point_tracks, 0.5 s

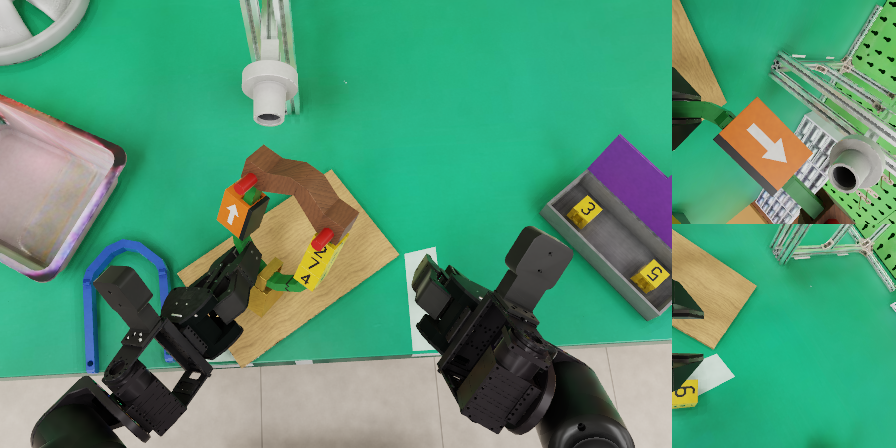R 123 60 846, -15 -39 91, 85 41 32, 29. L -117 40 898, 43 -71 56, 78 -2 -62, 12. Camera 978, 0 -33 -94
0: (467.6, 324.7, 0.737)
1: (420.2, 265.5, 0.838)
2: (452.2, 280.9, 0.853)
10: (196.4, 327.6, 0.831)
11: (255.3, 254.7, 0.888)
12: (238.0, 254.4, 0.908)

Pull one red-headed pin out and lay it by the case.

0: (477.0, 337.9, 0.697)
1: (410.7, 258.9, 0.772)
2: (436.2, 273.6, 0.802)
10: (239.0, 337.7, 0.850)
11: (265.5, 247.2, 0.888)
12: (255.1, 248.7, 0.901)
